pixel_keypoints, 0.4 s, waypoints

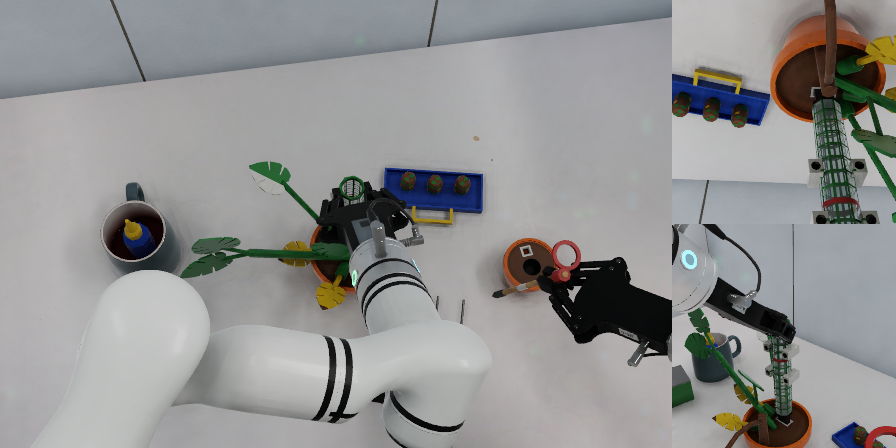R 214 56 856, -70 -30 65, 59 -75 29, 5. L 18 -29 892, -16 -47 87, -98 20 -7, 25. Camera 1030, 0 -35 -94

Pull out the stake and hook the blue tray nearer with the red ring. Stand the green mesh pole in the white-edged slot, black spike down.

R824651500706594501717571499 L539549512508467511526461509
